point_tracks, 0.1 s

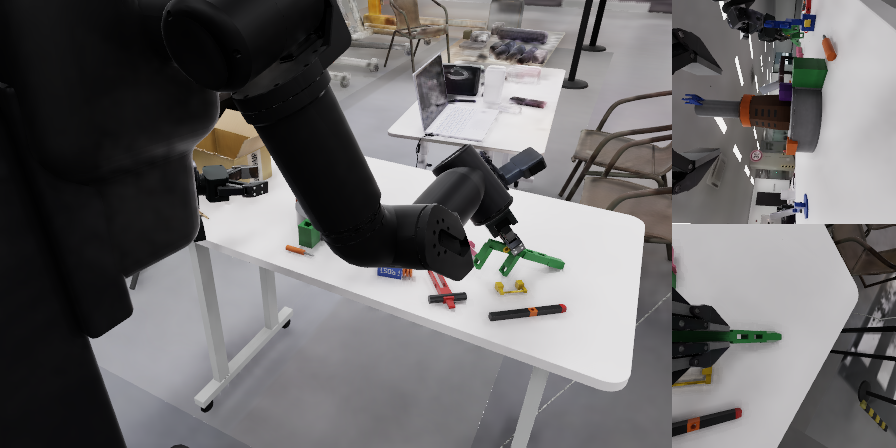R 354 41 1000, 60 62 51, 19 51 -84, 12. L -162 -98 1095, 93 -12 34, -36 -45 82, 79. Camera 631, -1 -85 -52
0: (487.6, 206.3, 0.939)
1: (510.4, 240.3, 1.013)
2: (518.3, 249.2, 0.987)
10: (205.3, 184.4, 1.054)
11: (256.2, 170.8, 1.136)
12: (267.2, 187.9, 1.055)

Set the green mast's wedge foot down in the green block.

0: (488.1, 203.0, 0.935)
1: (512.4, 239.0, 1.005)
2: (517.4, 244.5, 0.988)
10: (205.3, 184.2, 1.054)
11: (256.2, 170.8, 1.135)
12: (267.2, 187.8, 1.055)
